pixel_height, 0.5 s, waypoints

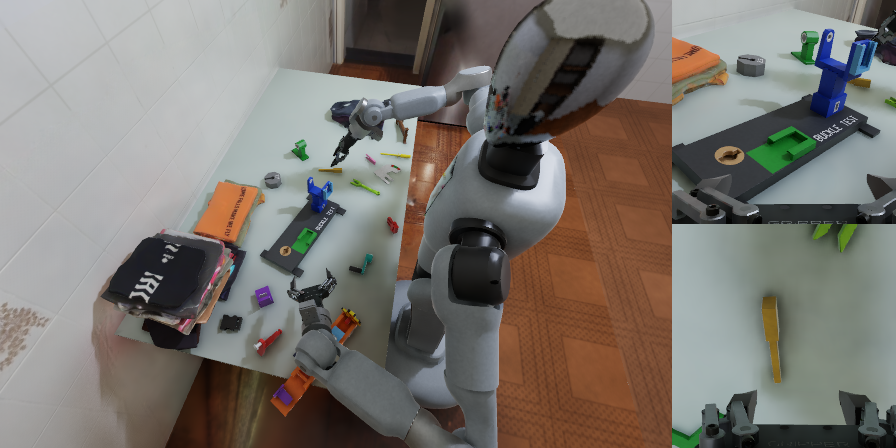R -11 944 983, -48 87 8, -16 0 -99, 63. L -81 895 433, -14 41 90, 96 -16 22, 102. Camera 1041, 0 82 57, 100 0 0

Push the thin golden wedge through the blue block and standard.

R331155100499493489501 L310272146500500500500
